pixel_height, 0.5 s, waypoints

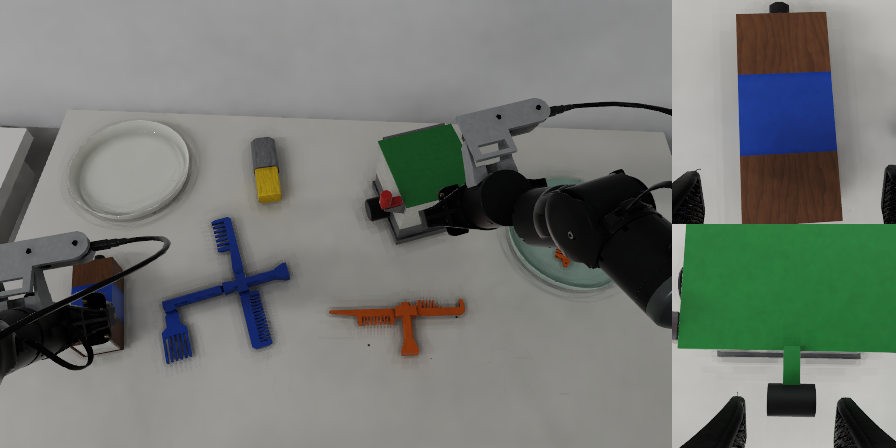R 154 554 347, -14 88 46, 96 0 29, 39. L -309 598 220, -3 88 48, 98 -5 17, 76. Camera 688, 0 86 51, 100 0 0

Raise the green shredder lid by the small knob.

R455210114500500500501 L073320090500500500501
